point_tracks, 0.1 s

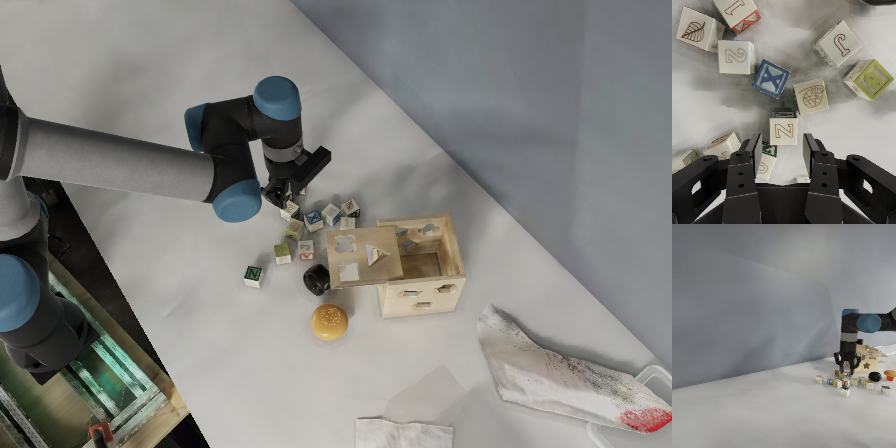R -98 -59 1236, 0 53 85, -61 67 -42, 36. Camera 1089, 0 -53 -85
0: (284.4, 158.9, 1.134)
1: (297.1, 186.4, 1.248)
2: (279.6, 204.1, 1.224)

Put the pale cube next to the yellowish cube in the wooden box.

0: (286.0, 167.1, 1.154)
1: (298.2, 193.4, 1.268)
2: (280.9, 211.1, 1.244)
